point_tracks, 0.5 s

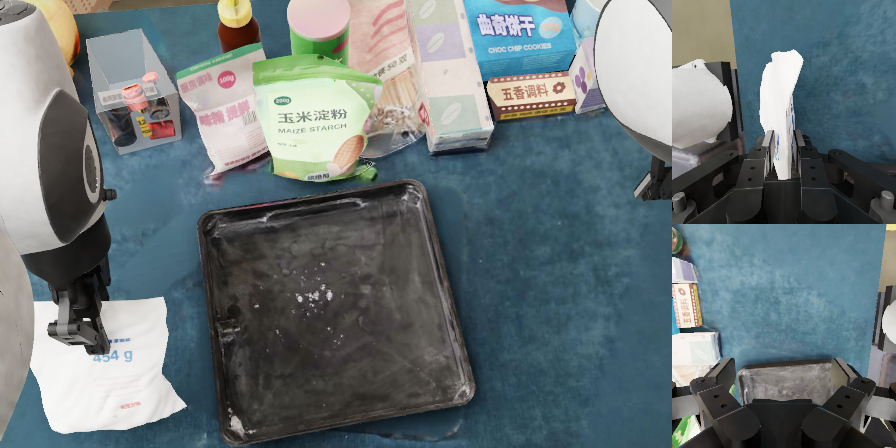R 252 -68 624, 1 41 91, 9 91 -41, 85. L -230 102 713, 1 73 68, -5 -68 73, 18. Camera 859, 0 -40 -92
0: (695.6, 55.4, 0.515)
1: (618.7, 91.5, 0.646)
2: (651.0, 198.7, 0.603)
10: (64.6, 240.1, 0.631)
11: (101.0, 314.5, 0.727)
12: (93.7, 345.4, 0.699)

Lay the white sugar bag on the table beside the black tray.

10: (97.2, 196.8, 0.744)
11: (120.4, 295.2, 0.805)
12: (112.2, 311.5, 0.770)
